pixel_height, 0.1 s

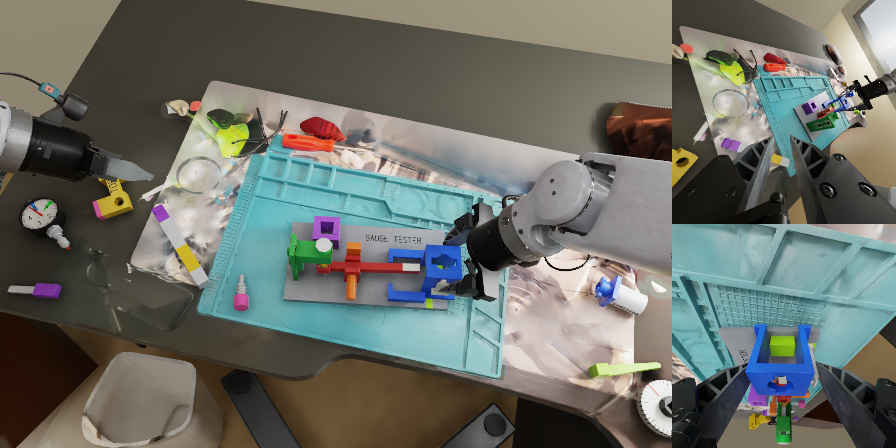R 163 734 321, -49 87 3, -7 0 -100, 63. L -273 623 411, 68 71 16, 67 -52 -52, 19. Camera 790, 0 88 48, 100 0 0

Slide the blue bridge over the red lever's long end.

R440269057500500500460 L142179166500500500499
